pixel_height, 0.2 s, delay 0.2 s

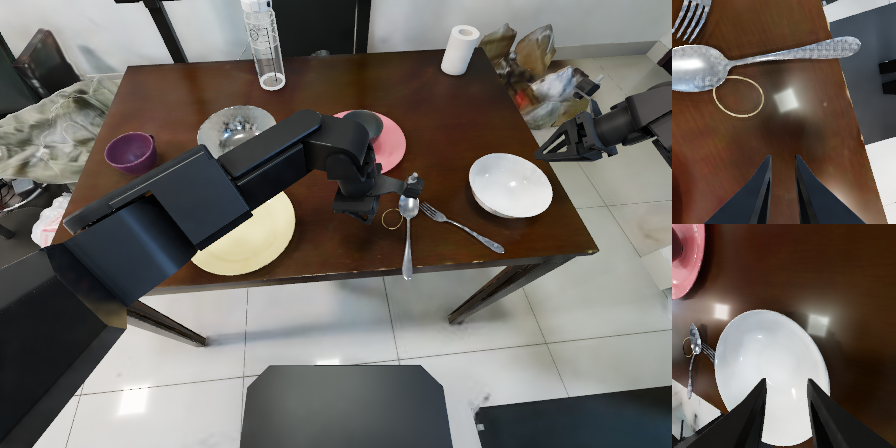R 413 445 412, -50 84 21, 86 46 23, 31. L 58 485 297, 26 96 -9, -27 -1 -96, 18. Base. Camera 548, 0 87 50, 100 0 0

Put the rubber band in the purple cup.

R550158098499500503501 L374214062497500501501 B500500500
